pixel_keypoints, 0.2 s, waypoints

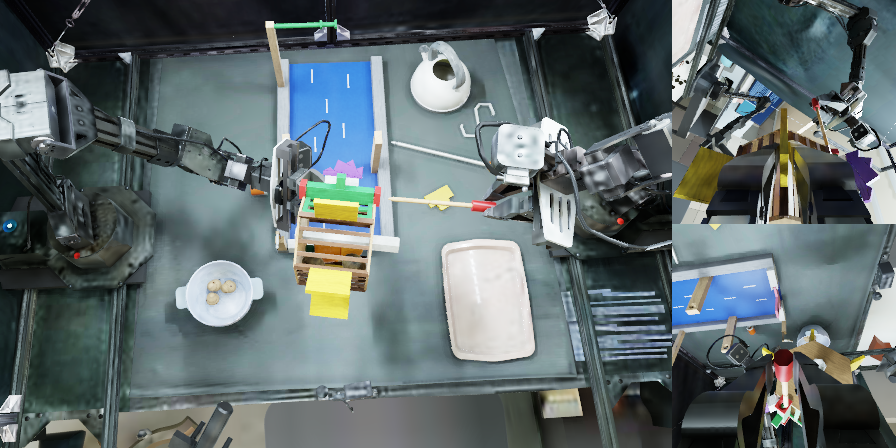R 202 -23 675, -54 21 81, -12 94 -32, 13. L 5 -29 791, 92 26 -28, 6 -81 -58, 6. Camera 970, -1 -32 -95

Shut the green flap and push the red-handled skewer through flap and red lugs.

R738434501654462497653483504 L434442499504463502503479497
